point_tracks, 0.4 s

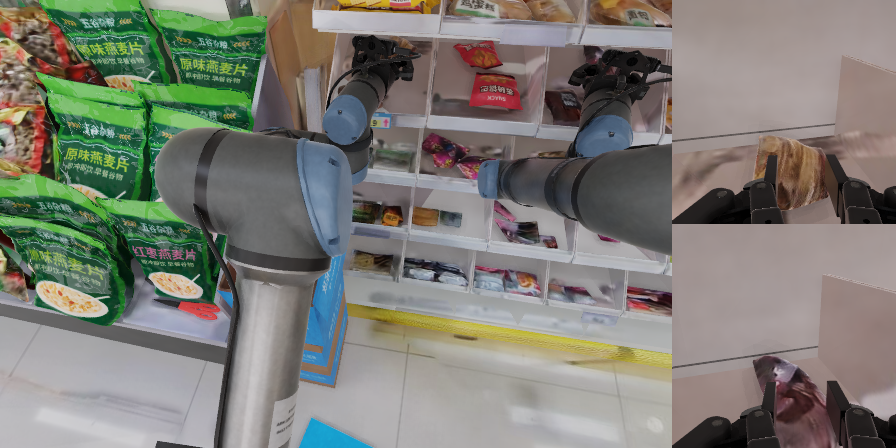R 572 -329 823, 45 -66 60, 89 34 -29, 35. L 130 -388 889, 39 -69 62, 92 29 -26, 34. Camera 609, -6 -53 -84
0: (606.7, 93.9, 0.751)
1: (594.4, 64.3, 0.831)
2: (623.3, 70.3, 0.815)
10: (376.5, 76.9, 0.815)
11: (405.1, 54.9, 0.882)
12: (382.1, 50.8, 0.896)

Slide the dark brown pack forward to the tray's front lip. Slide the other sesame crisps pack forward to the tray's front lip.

0: (606.3, 93.4, 0.755)
1: (594.5, 64.0, 0.835)
2: (623.0, 70.1, 0.819)
10: (376.9, 77.3, 0.820)
11: (405.9, 55.1, 0.886)
12: (382.9, 50.7, 0.901)
